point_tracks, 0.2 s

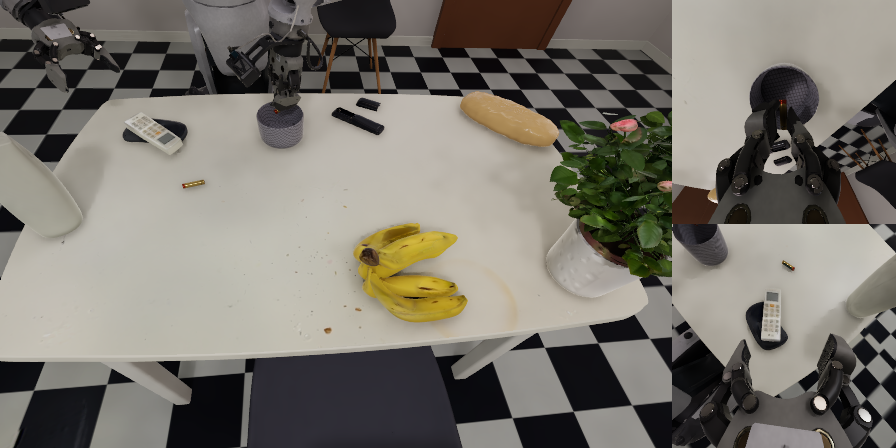R -486 -290 688, 59 77 25, -55 61 -57, 99. L -121 -267 758, -21 67 72, -58 -67 46, 9. Camera 541, 6 -60 -80
0: (46.7, 25.1, 0.658)
1: (121.2, 69.5, 0.722)
2: (64.4, 91.0, 0.654)
10: (286.9, 47.2, 0.672)
11: (278.0, 100.0, 0.765)
12: (284.6, 106.6, 0.751)

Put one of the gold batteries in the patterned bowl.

0: (46.7, 25.1, 0.659)
1: (121.4, 69.4, 0.722)
2: (64.1, 91.0, 0.654)
10: (285.6, 62.3, 0.694)
11: (278.1, 112.8, 0.785)
12: (282.5, 117.4, 0.776)
